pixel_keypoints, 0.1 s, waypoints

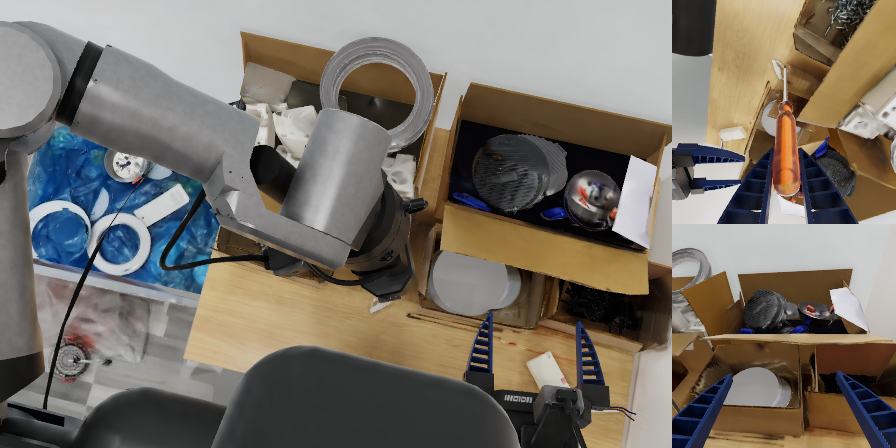R 235 125 995, 9 -89 44, 99 11 2, 102. L 67 34 943, 25 21 94, -21 -94 27, 23. Camera 1146, 0 -20 -98

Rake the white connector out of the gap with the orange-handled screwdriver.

L551516498571529496575554503
